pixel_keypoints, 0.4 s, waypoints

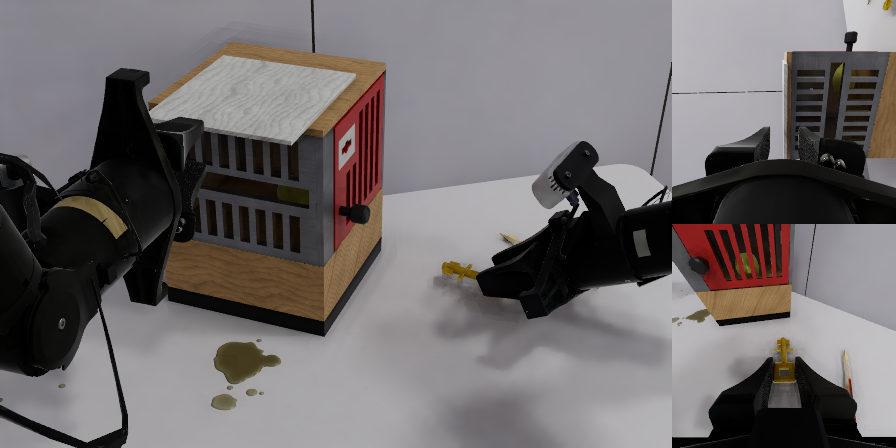R 144 43 888, -74 20 64, 52 -42 74, 27. L -107 -53 713, 32 -46 83, -1 87 49, 26. Camera 509, 0 -86 -50

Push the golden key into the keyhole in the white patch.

R753316376601409368617376373 L265505500353436502348340499
